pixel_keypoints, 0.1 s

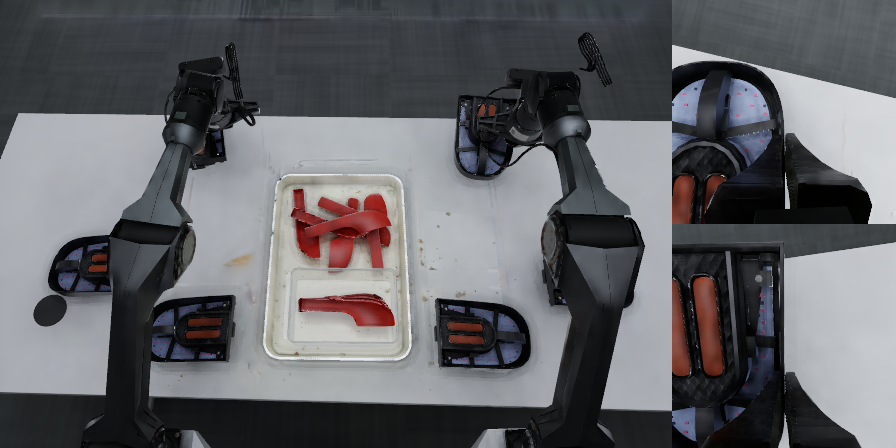R 345 -163 931, 11 16 98, 98 13 -13, 2. L -229 -204 961, -9 1 100, 98 -19 9, 2. Camera 856, -2 -43 -90

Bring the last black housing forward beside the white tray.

R694344498672378498680379499 L377330496390351496382354497
